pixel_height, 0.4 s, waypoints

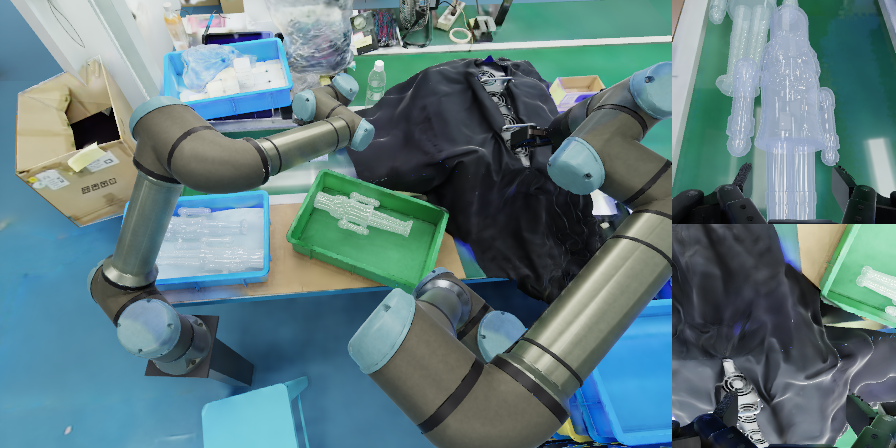R 443 605 527, -1 89 45, -100 -3 3, 88. L -104 954 795, -47 88 -2, -7 -1 100, 68. Camera 1011, 2 88 48, 100 -2 0

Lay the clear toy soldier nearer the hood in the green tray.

L295159025500500500499
